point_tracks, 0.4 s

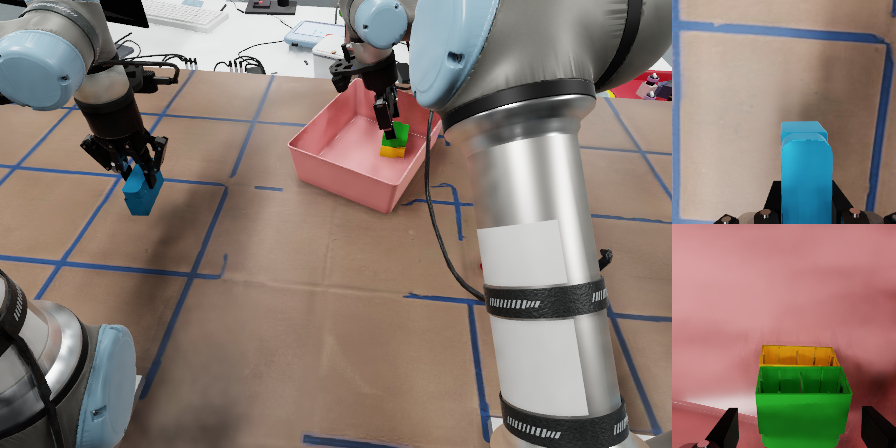R 132 -220 938, 31 69 65, 19 -72 67, 82. L -343 -76 722, -2 68 74, 100 2 1, 31. Camera 611, 2 -67 -74
0: (381.0, 80.0, 0.860)
1: (391.5, 141.2, 0.904)
2: (395.7, 116.1, 0.972)
10: (116.4, 122.6, 0.634)
11: (156.2, 181.3, 0.722)
12: (127.4, 180.6, 0.722)

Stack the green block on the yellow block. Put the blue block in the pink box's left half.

0: (397.3, 55.4, 0.808)
1: (404.4, 122.1, 0.854)
2: (411.1, 96.9, 0.920)
10: (116.4, 122.6, 0.634)
11: (147.6, 181.1, 0.722)
12: (136.0, 180.8, 0.722)
